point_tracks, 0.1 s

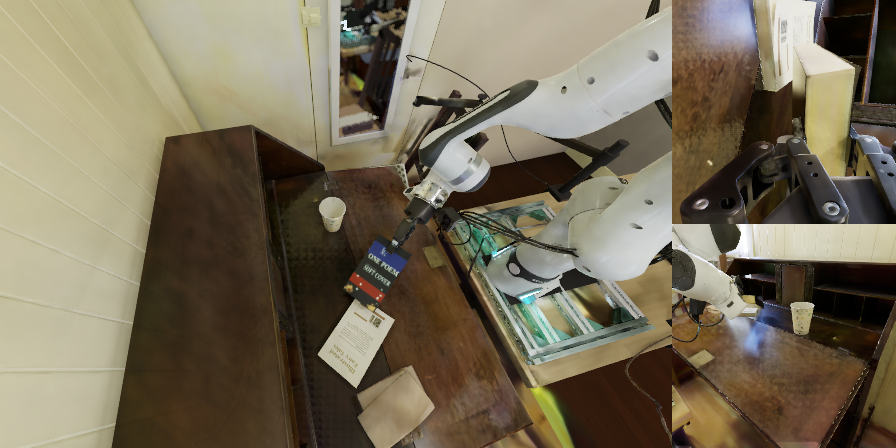R 160 75 683, -59 80 -2, -29 -24 -93, 30. Camera 746, 1 -52 -85
0: (415.6, 216.8, 0.685)
1: (391.9, 251.1, 0.707)
2: (390.6, 248.8, 0.660)

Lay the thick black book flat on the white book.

0: (411.1, 227.9, 0.670)
1: (387.2, 263.0, 0.677)
2: (386.7, 261.7, 0.646)
